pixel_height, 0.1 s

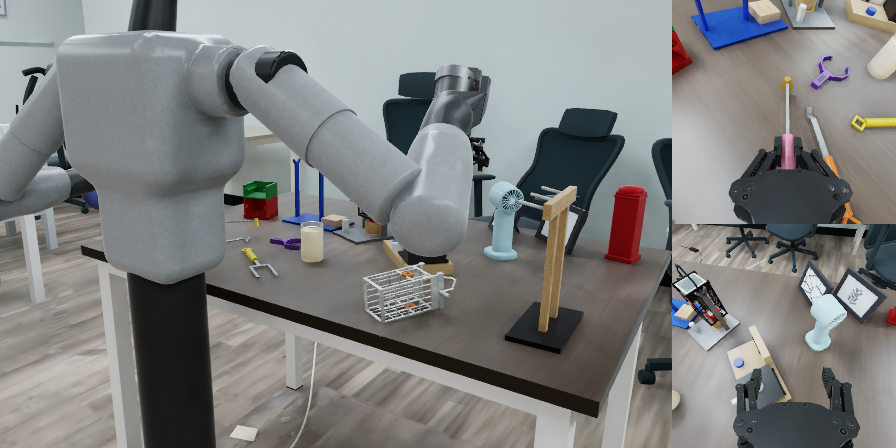R 249 179 1142, 26 55 79, 95 3 -33, 72. L -300 368 1411, 84 53 15, 26 -14 -95, 14. Camera 417, 0 26 97, 100 0 0

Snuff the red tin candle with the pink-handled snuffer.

L229217061494501499486
